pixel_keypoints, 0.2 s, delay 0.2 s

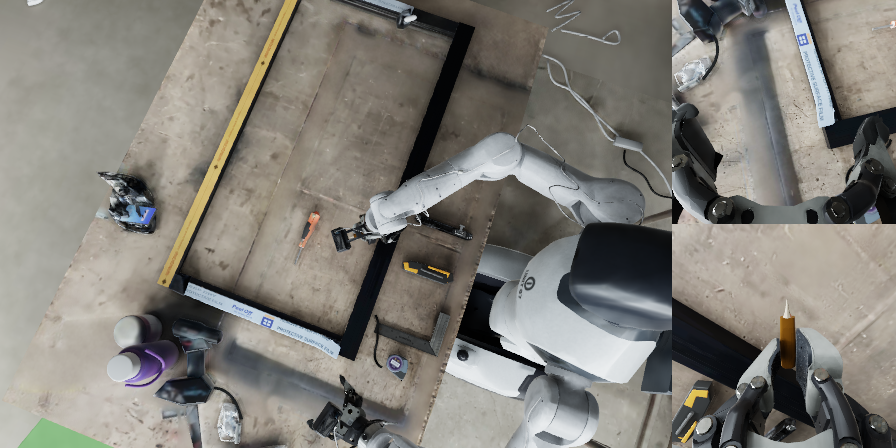R 80 30 1400, -24 26 94, -32 -93 17, 13. L -29 442 1131, -69 -34 64, 56 -81 18, 120. Camera 1451, 0 -18 -98

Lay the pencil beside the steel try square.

R542500479530520481528510480 L523804500
